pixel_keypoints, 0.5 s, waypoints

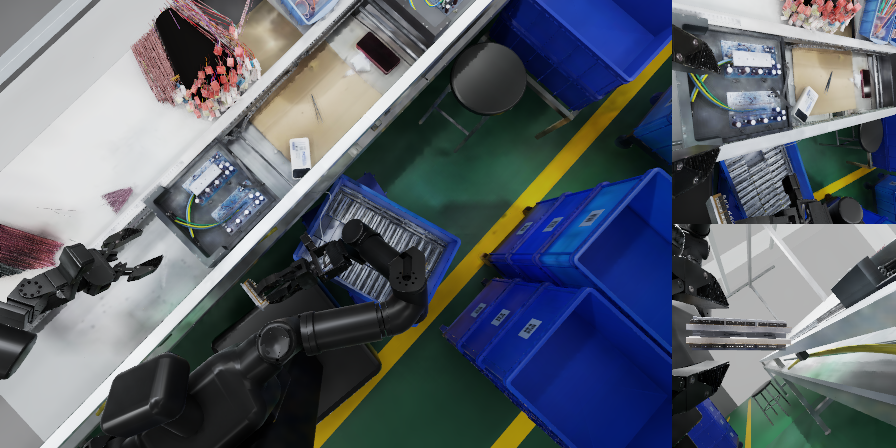R -213 209 991, -89 46 1, 32 60 74, 28. L -443 51 813, 47 -37 80, 64 77 -2, 41. Camera 1828, 0 -9 -100

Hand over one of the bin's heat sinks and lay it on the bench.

R418553414394605453398601438 L266567501326548500308515500
